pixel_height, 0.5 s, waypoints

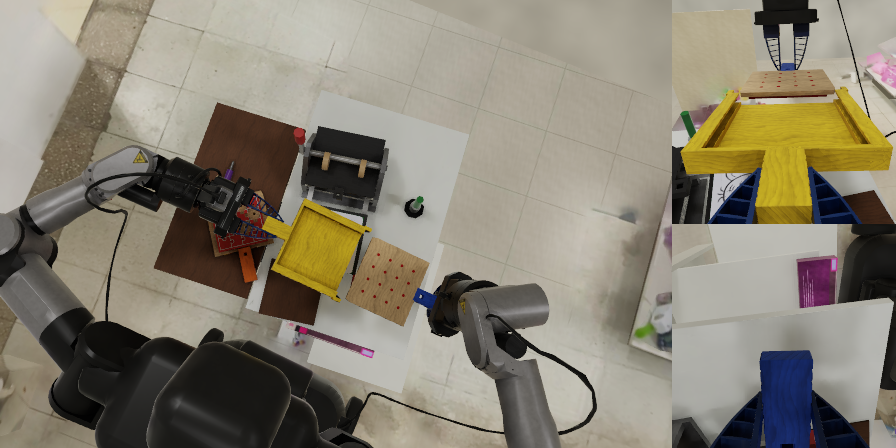R 191 1100 39, -16 99 6, -41 -1 -91, 29. L -126 1031 182, 89 21 -40, -41 -1 -91, 29. Camera 1245, 0 98 18, 100 0 0

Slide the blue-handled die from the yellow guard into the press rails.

R389303163493538493471 L181182249502471503471
